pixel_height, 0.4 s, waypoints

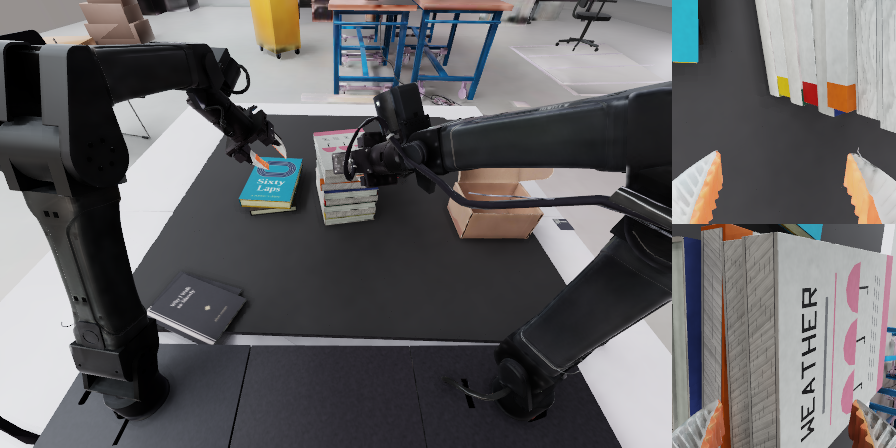R 54 338 535, -35 58 74, -11 -81 58, 49. L -138 342 560, 54 81 21, 83 -56 0, 48. Camera 539, 0 70 72, 100 0 0

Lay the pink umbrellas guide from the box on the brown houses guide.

R367173195486502493501 L274159197500500500499
